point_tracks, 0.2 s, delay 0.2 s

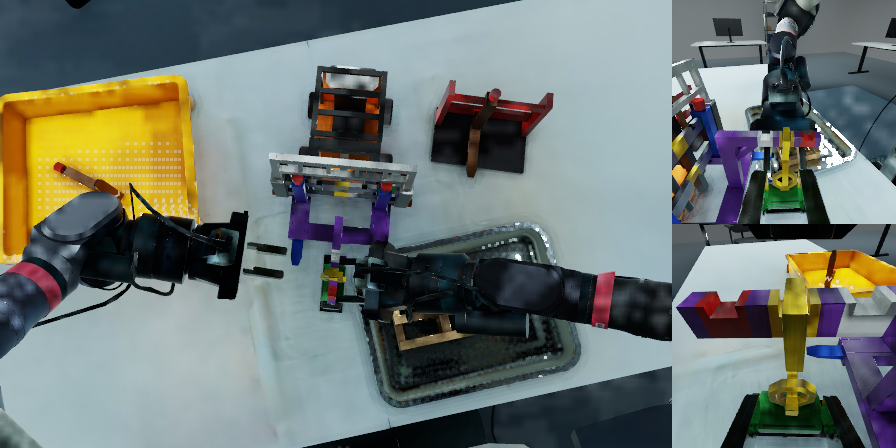R 16 89 881, -90 1 43, 8 -98 20, 47. L -83 54 788, 98 15 15, -12 97 -21, 22. Camera 992, 0 -21 -98
0: (420.6, 283.4, 0.829)
1: (344.7, 302.2, 0.874)
2: (348.1, 259.8, 0.888)
10: (189.2, 250.5, 0.770)
11: (274.3, 277.4, 0.784)
12: (278.4, 248.0, 0.792)

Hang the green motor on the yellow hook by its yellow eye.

0: (462.0, 281.6, 0.773)
1: (378.5, 302.1, 0.817)
2: (381.8, 256.0, 0.831)
10: (189.2, 250.8, 0.770)
11: (274.4, 277.6, 0.784)
12: (278.5, 248.0, 0.792)
